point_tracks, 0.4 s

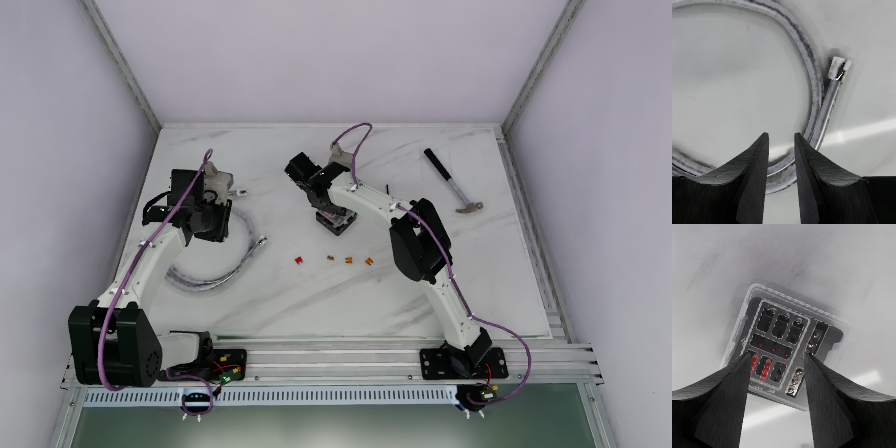R -2 -54 1055, 24 -11 97, 94 29 -20, 44. L -283 17 944, 13 -5 99, 97 22 -12, 22. Camera 945, 1 -50 -86
0: (323.6, 207.4, 0.939)
1: (324.4, 201.2, 1.061)
2: (346.2, 207.7, 1.048)
10: (197.5, 234.8, 0.825)
11: (229.3, 232.9, 0.942)
12: (213.5, 229.2, 0.947)

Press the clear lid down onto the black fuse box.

0: (322.9, 209.6, 0.938)
1: (324.1, 203.8, 1.061)
2: (346.0, 210.0, 1.047)
10: (197.5, 234.8, 0.825)
11: (229.4, 232.9, 0.942)
12: (213.5, 229.2, 0.947)
